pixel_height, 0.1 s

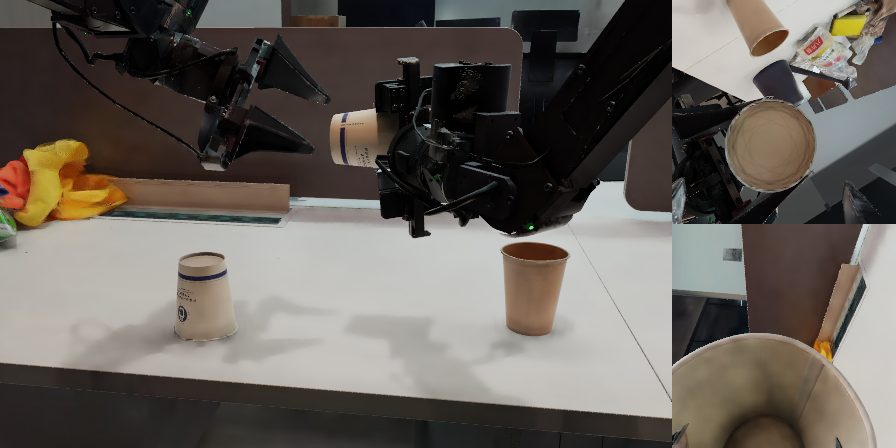R 49 111 717, -31 -2 95, 6 100 4, 63. L -28 91 717, 91 42 8, 18 -54 82, 74. Camera 339, 0 27 96, 100 0 0

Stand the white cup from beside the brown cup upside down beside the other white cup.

R383137229500500500498 L313122245500500500499
